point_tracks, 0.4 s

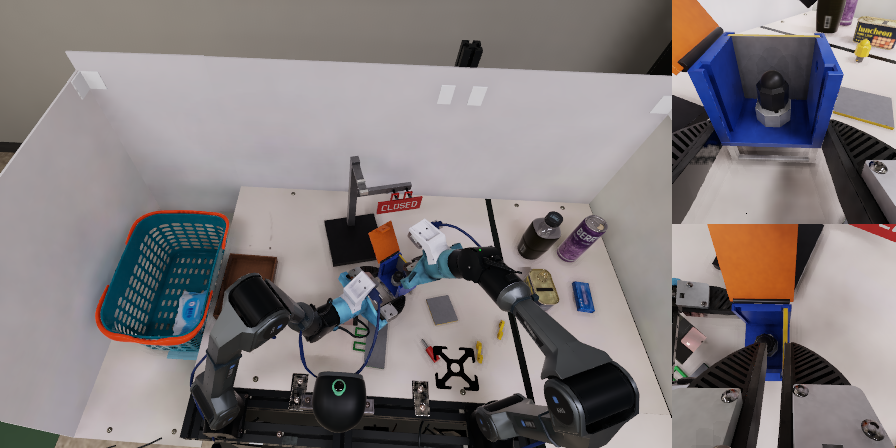R 184 98 925, -33 12 94, 81 -47 35, 13. L 133 159 997, 77 -26 58, 57 68 -46, 80. Camera 952, 1 -57 -82
0: (443.3, 263.7, 0.813)
1: (408.4, 268.6, 0.919)
2: (418.8, 261.6, 0.931)
10: (352.9, 303.8, 0.928)
11: (400.7, 301.3, 0.974)
12: (375.9, 271.8, 1.020)

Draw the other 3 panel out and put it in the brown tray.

0: (441.9, 263.5, 0.828)
1: (408.7, 268.1, 0.935)
2: (419.1, 261.3, 0.946)
10: (352.9, 303.9, 0.928)
11: (395.5, 295.0, 0.983)
12: (380.8, 277.7, 1.011)
